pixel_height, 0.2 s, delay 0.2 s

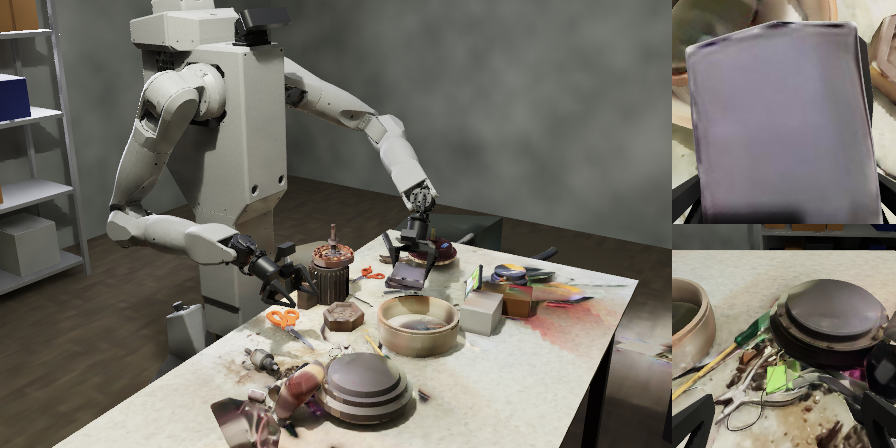R -81 742 1511, 77 37 -52, -55 -2 -84, 89. L 207 783 1748, -19 84 -50, -94 0 35, 86. Camera 908, 0 34 94, 100 0 0

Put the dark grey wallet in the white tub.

R303298166500500500499 L418285134523507490495
